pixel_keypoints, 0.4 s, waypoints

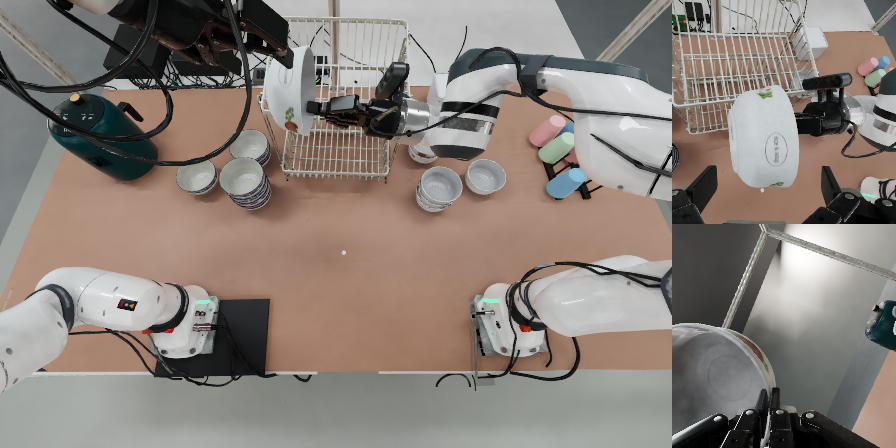R -47 -234 528, -98 -10 -14, -14 -6 99, 7. L -98 -220 363, 44 -7 89, 89 16 -43, 89. Camera 936, -2 -36 -93

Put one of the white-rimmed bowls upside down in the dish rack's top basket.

R525342490467323488468329476 L347175496462257497402268497
